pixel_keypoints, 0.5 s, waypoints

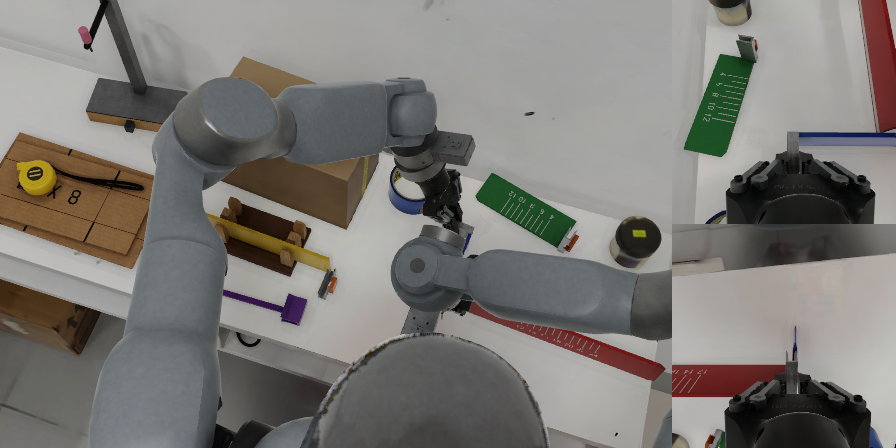R 174 123 1298, 18 20 96, -91 -33 24, 13. L 208 7 1382, 39 56 73, -40 82 -41, 13. Camera 1300, 0 -44 -90

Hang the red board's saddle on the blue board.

R602599506612616507600610504 L600444500619513502623500498
